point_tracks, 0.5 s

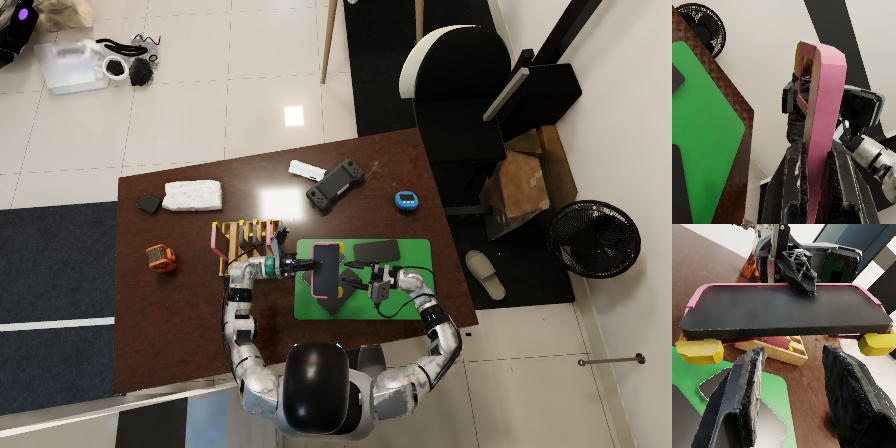R 32 129 966, -98 -13 13, 11 -98 -17, 35. L -50 106 963, 99 -8 -10, -9 19 -98, 10. Camera 1151, -1 -35 -94
0: (393.4, 279.2, 0.950)
1: (347.0, 282.4, 0.970)
2: (349.4, 262.4, 0.961)
10: (273.2, 266.8, 0.976)
11: (316.4, 265.7, 0.949)
12: (317.9, 262.3, 0.978)

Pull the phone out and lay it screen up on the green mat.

0: (392.1, 281.6, 0.945)
1: (347.4, 275.4, 0.987)
2: (346.8, 269.5, 0.937)
10: (273.1, 266.8, 0.976)
11: (316.6, 265.1, 0.953)
12: (317.7, 262.9, 0.973)
